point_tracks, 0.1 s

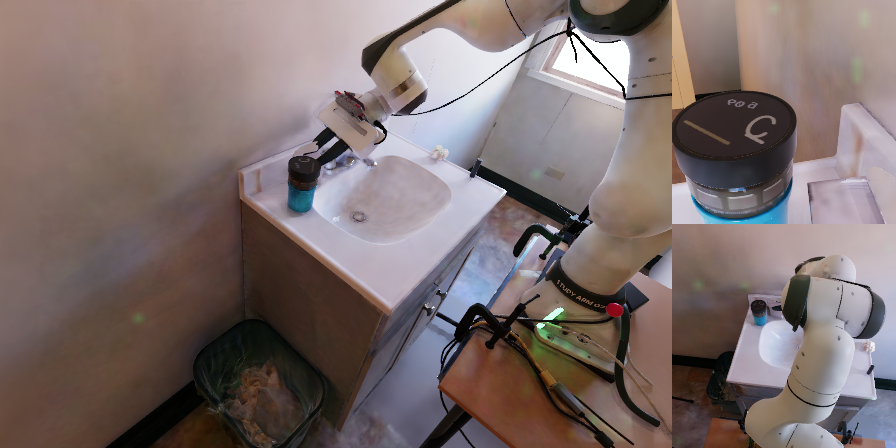R -59 -169 916, -76 65 -2, -54 -62 57, 33. Camera 575, 14 -74 -66
0: (348.7, 128.4, 0.919)
1: (318.5, 163.7, 0.901)
2: (308.1, 153.1, 0.932)

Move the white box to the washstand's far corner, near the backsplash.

0: (349.1, 127.2, 0.916)
1: (317.9, 161.6, 0.901)
2: (309.3, 152.9, 0.926)
